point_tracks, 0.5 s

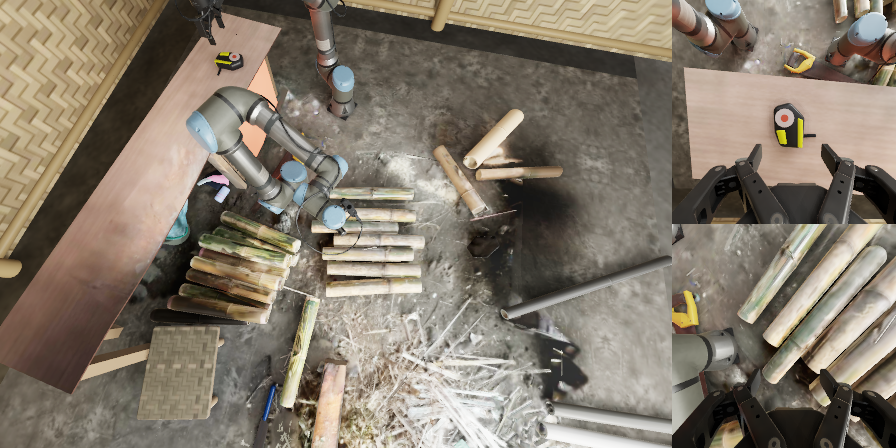R -11 -11 1095, 0 4 100, 62 78 -3, 88. L -452 -721 938, 0 29 96, -23 93 -28, 87. Camera 1230, 0 -28 -96
0: (333.1, 220.3, 0.975)
1: (326.0, 212.3, 1.097)
2: (340.9, 231.1, 1.094)
10: (201.8, -0.1, 0.823)
11: (213.0, 46.5, 0.923)
12: (223.1, 26.4, 0.953)

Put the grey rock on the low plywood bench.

0: (297.7, 230.8, 0.973)
1: (290.8, 224.4, 1.092)
2: (313.1, 233.5, 1.093)
10: (201.8, -0.1, 0.823)
11: (213.0, 46.5, 0.923)
12: (223.2, 26.3, 0.953)
